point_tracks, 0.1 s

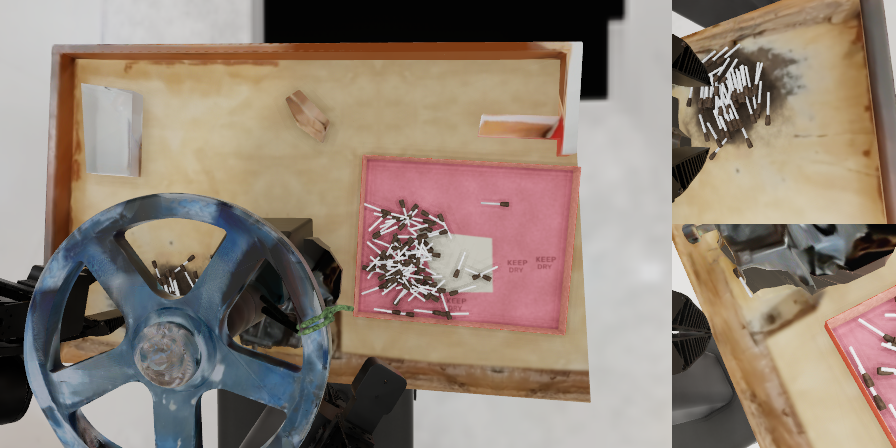R -19 243 833, -11 -16 98, 85 50 18, 0. L -299 98 820, 36 3 93, 18 -98 -4, 52. Camera 874, -11 2 -99
0: (331.5, 436.4, 0.715)
1: (316.7, 390.1, 0.831)
2: (328.6, 396.4, 0.835)
10: (55.1, 301.4, 0.708)
11: (128.3, 268.4, 0.818)
12: (119.6, 318.2, 0.821)

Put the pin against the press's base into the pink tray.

0: (317.2, 447.0, 0.722)
1: (302.5, 400.8, 0.838)
2: (314.1, 407.1, 0.842)
10: (55.0, 301.4, 0.708)
11: (128.3, 268.3, 0.818)
12: (119.6, 318.4, 0.821)
